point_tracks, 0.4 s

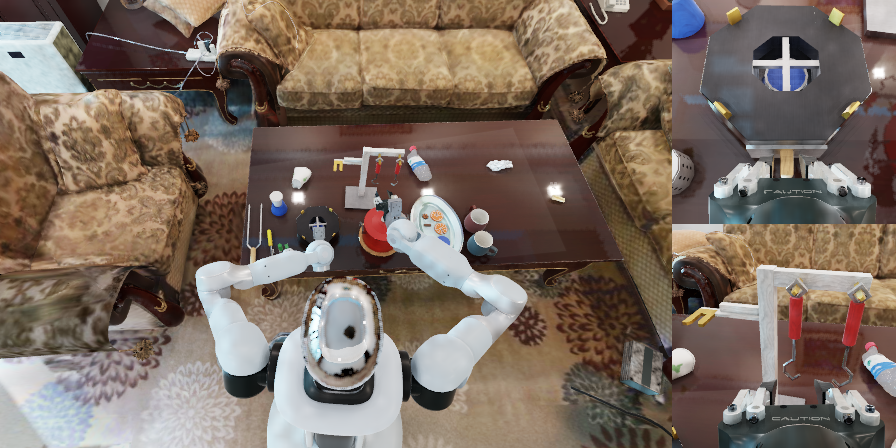R 184 -126 1396, -10 -54 83, 99 -12 4, 43. L -69 106 1504, -5 2 100, 100 -8 5, 29. Camera 1405, 1 -48 -87
0: (388.9, 207.5, 1.296)
1: (374.4, 193.2, 1.394)
2: (390.0, 191.4, 1.397)
10: (320.1, 250.4, 1.384)
11: (325.6, 248.3, 1.505)
12: (314.3, 249.3, 1.502)

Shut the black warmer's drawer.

0: (403.6, 192.1, 1.292)
1: (391.8, 175.0, 1.385)
2: (407.5, 175.4, 1.385)
10: (319.9, 249.7, 1.383)
11: (325.4, 247.5, 1.505)
12: (314.1, 248.4, 1.502)
